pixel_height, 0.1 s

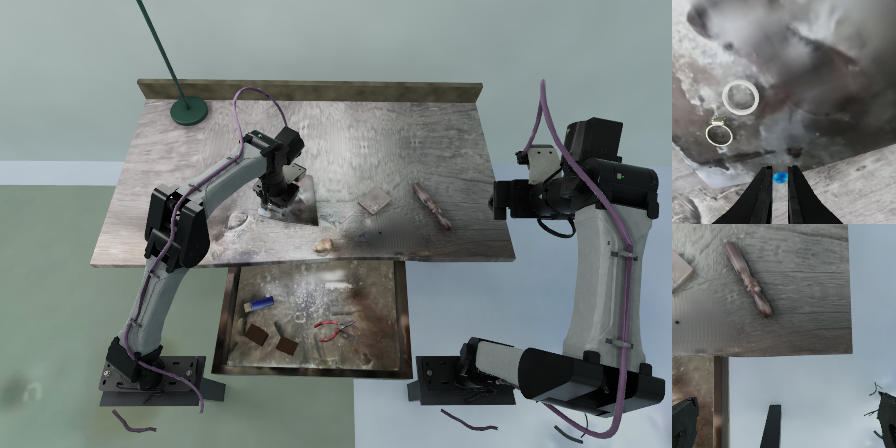R 358 579 356, 1 90 45, 100 -1 0, 90. L -135 830 502, 1 100 5, 86 2 -51, 8. Camera 877, 2 88 47, 100 -2 0

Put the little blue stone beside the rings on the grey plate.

R517203299500500500500 L280202040501501499496
